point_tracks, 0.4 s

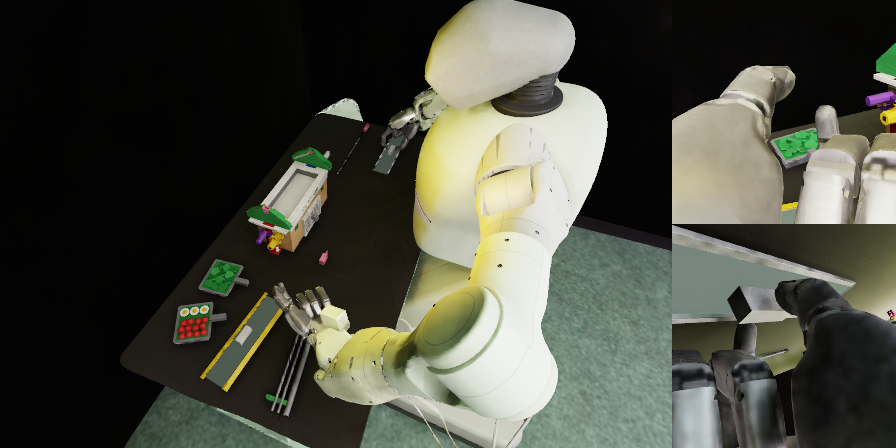R 217 -295 1364, -27 92 30, 89 35 -28, 27, tips -32 -79 199, -28 -110 198, -15 -76 100, 4 -80 92, 22 -87 79. L -124 140 764, -64 -76 7, 10 1 99, 30, tips -34 85 195, -33 122 194, -12 79 98, 5 80 91, 24 86 80. Camera 863, 0 -65 -76
0: (401.8, 117.1, 1.328)
1: (386.1, 146.4, 1.371)
2: (397.5, 149.9, 1.357)
3: (-0.032, -0.079, 0.199)
4: (-0.028, -0.110, 0.198)
5: (-0.015, -0.076, 0.100)
6: (0.004, -0.080, 0.092)
7: (0.022, -0.087, 0.079)
10: (314.4, 331.2, 0.756)
11: (282.2, 286.1, 0.789)
12: (276.3, 290.1, 0.739)
13: (-0.034, 0.085, 0.195)
14: (-0.033, 0.122, 0.194)
15: (-0.012, 0.079, 0.098)
16: (0.005, 0.080, 0.091)
17: (0.024, 0.086, 0.080)

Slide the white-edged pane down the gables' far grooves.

0: (401.3, 118.8, 1.330)
1: (385.5, 147.9, 1.373)
2: (397.1, 151.5, 1.359)
10: (314.6, 331.1, 0.756)
11: (282.4, 286.0, 0.790)
12: (276.3, 290.1, 0.739)
14: (-0.032, 0.121, 0.194)
